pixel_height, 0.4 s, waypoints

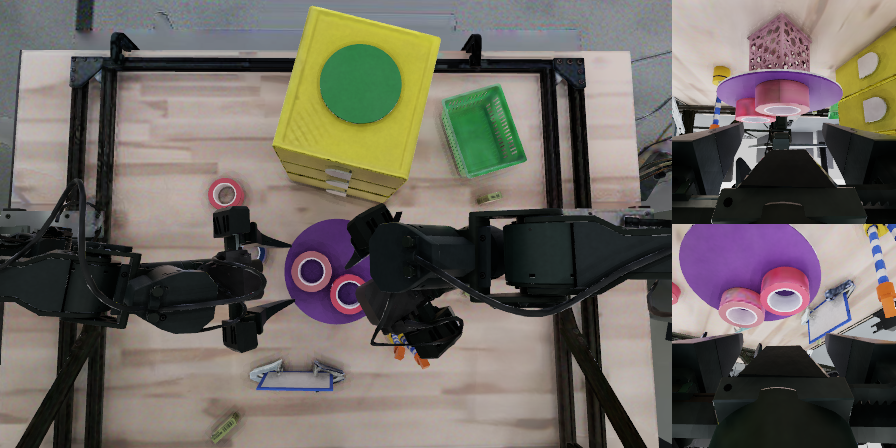R 51 504 -51, -52 80 -29, 50 1 -87, 78. L -68 541 -30, 80 60 6, -9 1 100, 75. Camera 699, 2 100 8, 100 -2 0

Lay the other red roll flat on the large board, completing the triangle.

R368291195500500500501 L283274172500500500504
